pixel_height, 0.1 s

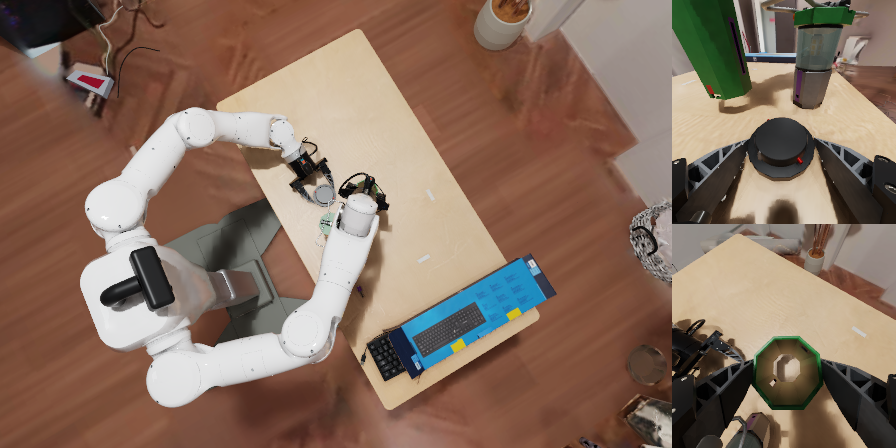R 93 1255 274, 16 86 48, 95 0 -33, 68. L -42 1398 298, 55 45 -70, -79 0 -61, 77. Camera 1407, 0 99 14, 100 0 0

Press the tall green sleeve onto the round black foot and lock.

R359185161500481499486 L323194009500500500485
